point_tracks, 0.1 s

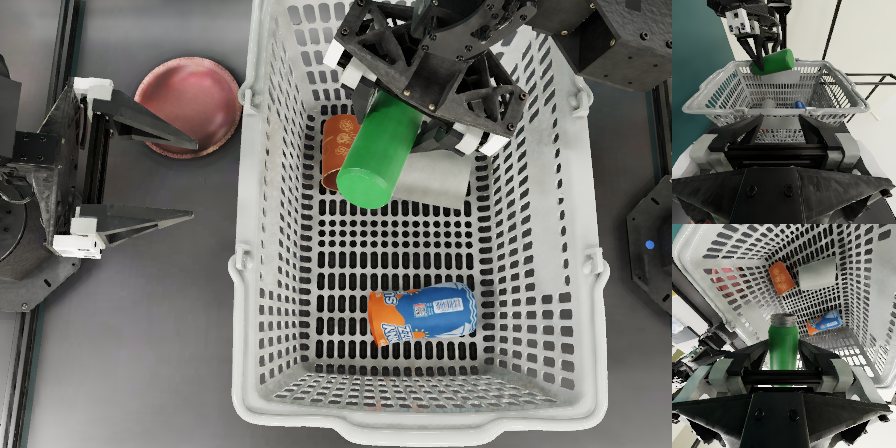R 51 -90 525, -24 25 94, 88 47 10, 47. L -143 -43 533, 97 7 22, -1 97 -24, 61. Camera 794, -1 -24 -97
0: (451.2, 51.7, 0.413)
1: (360.7, 104.3, 0.522)
2: (425.9, 140.9, 0.529)
10: (32.9, 165.0, 0.506)
11: (174.1, 220.1, 0.523)
12: (180.9, 135.0, 0.542)

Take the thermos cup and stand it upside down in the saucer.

0: (450.1, 42.0, 0.405)
1: (379.3, 107.7, 0.517)
2: (398.8, 123.4, 0.518)
10: (27.8, 145.9, 0.472)
11: (179.5, 206.9, 0.497)
12: (185.5, 117.8, 0.516)
